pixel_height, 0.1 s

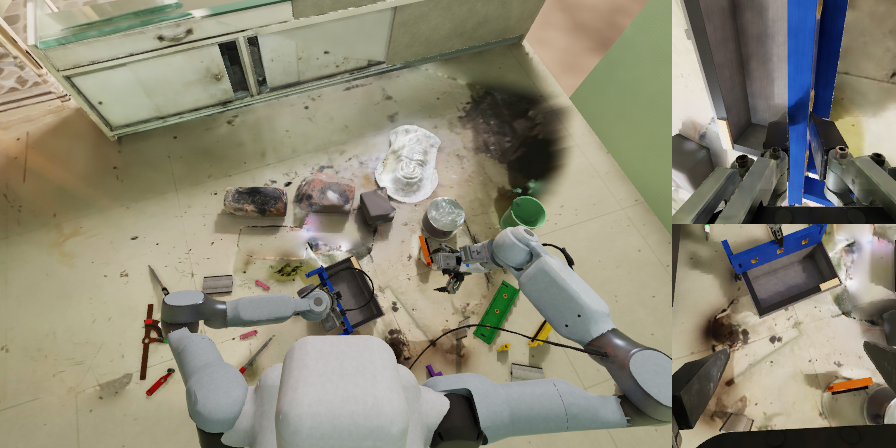R 305 1080 319, -45 89 5, -7 -9 99, 101. L 22 1363 306, 24 93 28, -86 34 -39, 15. Camera 1509, 2 91 41, 100 -2 0

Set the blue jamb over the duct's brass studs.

R431273429500500500501 L334295145500500500485
